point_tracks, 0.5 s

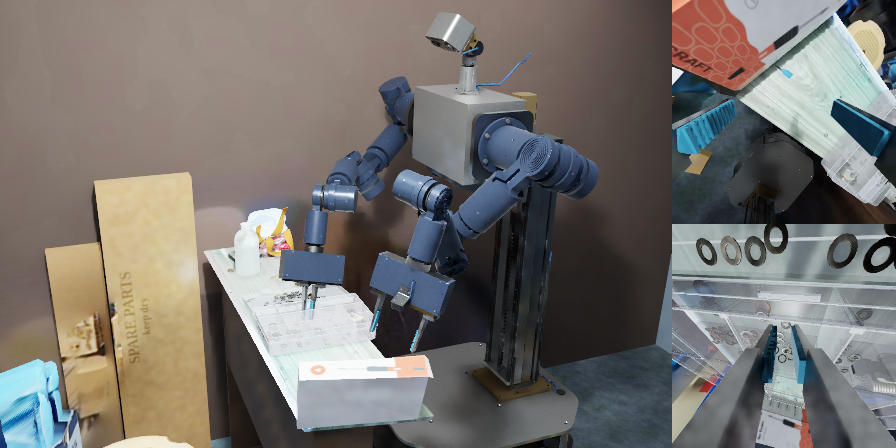R -73 231 1786, -9 99 -8, 94 11 34, 13. L 122 235 1480, -28 93 24, -84 -36 40, 92. Camera 860, 0 -94 -34
0: (312.0, 267.7, 1.795)
1: (301.2, 314.3, 1.780)
2: (313.7, 315.3, 1.791)
10: (411.5, 283.8, 1.451)
11: (370.9, 324.5, 1.502)
12: (417.5, 347.0, 1.458)

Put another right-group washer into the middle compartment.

0: (313.6, 254.0, 1.800)
1: (302.8, 300.4, 1.785)
2: (315.5, 301.4, 1.796)
10: (411.5, 283.8, 1.454)
11: (371.0, 324.4, 1.505)
12: (417.5, 346.8, 1.460)
